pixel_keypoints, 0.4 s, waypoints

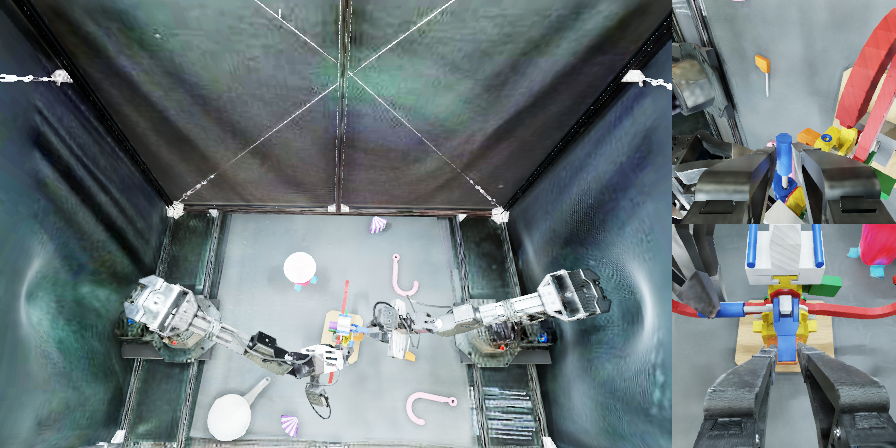R 90 301 1071, -79 20 58, 14 -87 48, 13. L 35 349 1043, 69 13 71, -72 17 67, 11. Camera 1240, 1 -44 -90

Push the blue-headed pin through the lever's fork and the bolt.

R569656500531664503532653497 L481691504510684500516685507
